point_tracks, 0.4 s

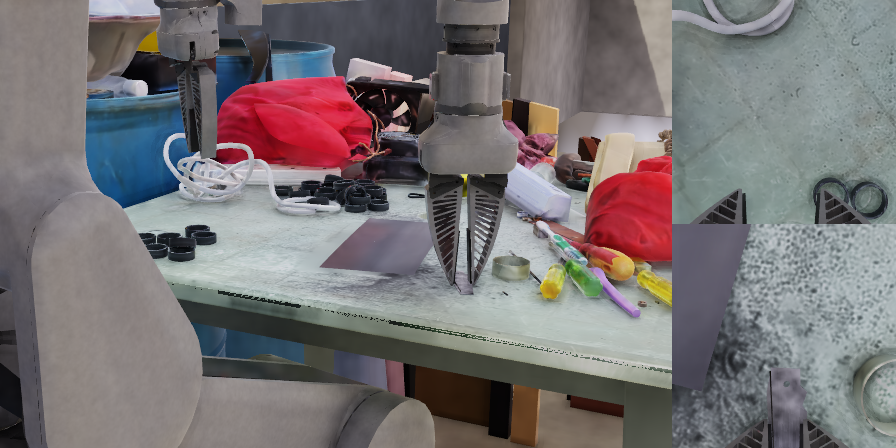R 139 51 1062, 0 97 25, 100 -1 5, 16. L -177 -105 1267, 4 96 28, 45 23 -86, 40. Camera 329, 1 -97 -25
0: (465.8, 163.6, 1.031)
1: (445.5, 270.7, 1.061)
2: (477.7, 270.4, 1.062)
10: (193.4, 51.9, 1.233)
11: (208.9, 147.6, 1.242)
12: (193.8, 140.4, 1.293)

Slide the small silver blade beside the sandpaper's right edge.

0: (465.9, 155.8, 1.029)
1: (447.1, 263.3, 1.059)
2: (476.2, 263.1, 1.060)
10: (165.8, 75.8, 1.193)
11: (178.5, 175.1, 1.198)
12: (167.3, 166.1, 1.252)
